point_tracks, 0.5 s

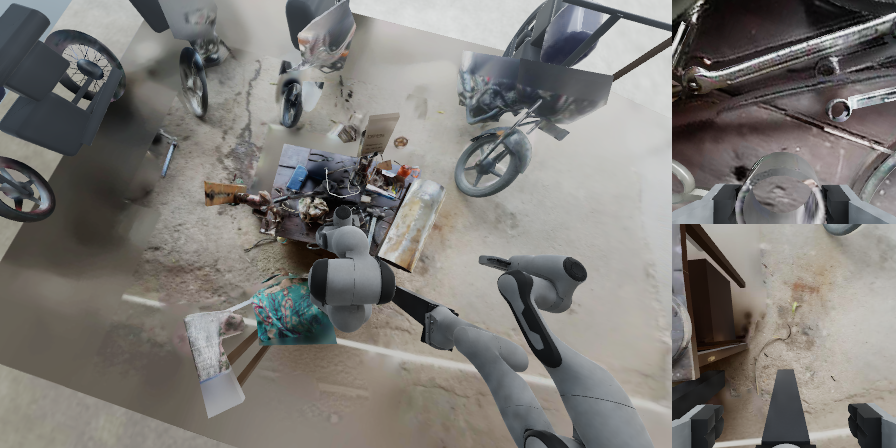R 691 184 823, -1 19 98, 96 28 -4, 78. L 30 30 1088, -1 28 96, 99 -14 5, 47. Camera 1144, 0 -17 -99
0: (520.8, 267.1, 0.705)
1: (482.9, 262.7, 0.825)
2: (505.2, 269.3, 0.820)
10: (341.9, 223.2, 0.973)
11: (346.9, 228.3, 1.090)
12: (335.4, 230.0, 1.086)

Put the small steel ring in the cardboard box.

10: (343.3, 221.3, 0.966)
11: (347.6, 226.5, 1.083)
12: (336.9, 228.2, 1.079)
